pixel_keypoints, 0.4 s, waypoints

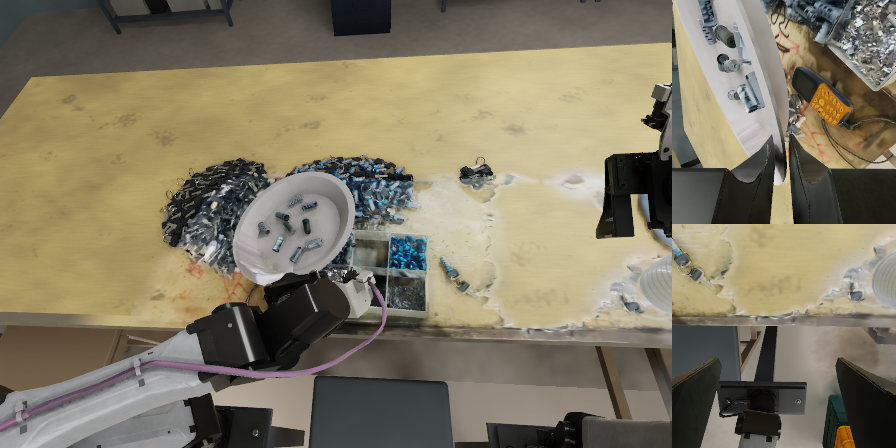R 412 5 498, 11 9 99, 99 -2 -11, 87. L -77 96 636, 15 -38 91, 33 89 31, 9. Camera 772, -10 -51 -85

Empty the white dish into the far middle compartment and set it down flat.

R869491500 L462663472490608471487593478
